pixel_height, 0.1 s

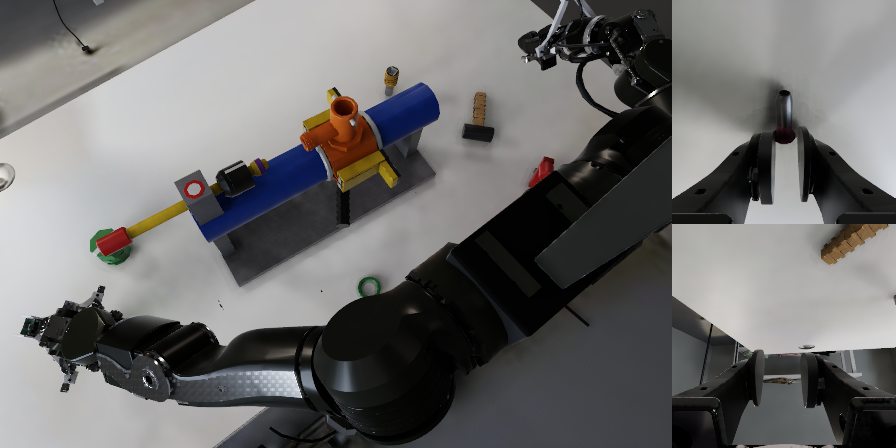R 369 695 651, -35 64 69, -89 -1 -45, 35. L -426 839 118, -33 94 6, -18 0 -98, 15. Camera 852, 0 93 37, 100 0 0

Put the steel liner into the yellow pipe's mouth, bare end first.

R533039156500500500499 L092340011500500500485
